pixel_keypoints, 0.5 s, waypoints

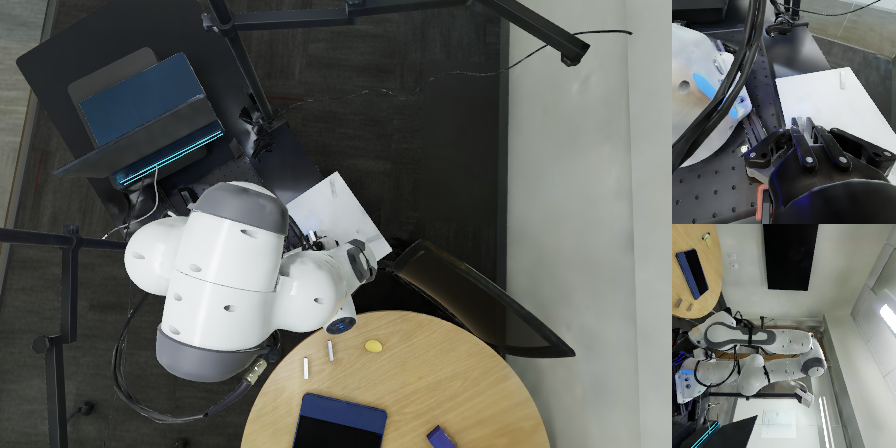R -71 40 1037, -25 -54 81, 93 -37 4, 21. Camera 1067, -1 -12 -99

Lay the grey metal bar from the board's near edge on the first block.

R487558511470526510486516511
